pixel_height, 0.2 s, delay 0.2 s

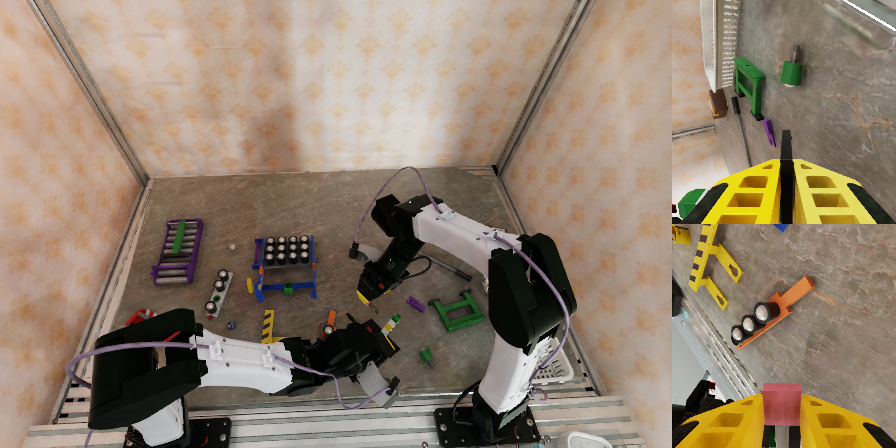R 83 714 367, -45 83 -33, 60 55 58, 19. L 118 747 261, 74 57 36, -47 82 -33, 6. Camera 833, 1 78 62, 100 -2 0

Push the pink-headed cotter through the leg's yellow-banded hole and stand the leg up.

R368299124495497503481 L387349089501499500494
